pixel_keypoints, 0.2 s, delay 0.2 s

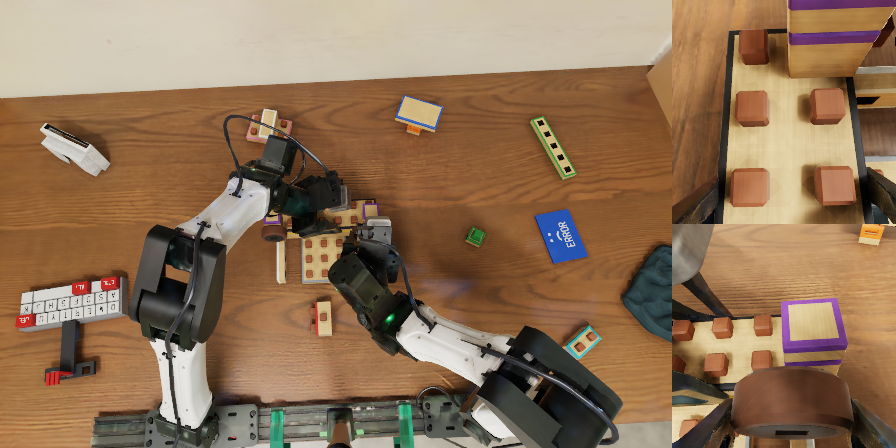R 57 25 855, -3 -63 78, 100 2 5, 51. L -2 -18 919, 71 22 67, 5 93 -36, 63. Camera 911, -1 -35 -94

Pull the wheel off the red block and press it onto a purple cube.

R537590522527524523543525518 L453475521495513531493486517
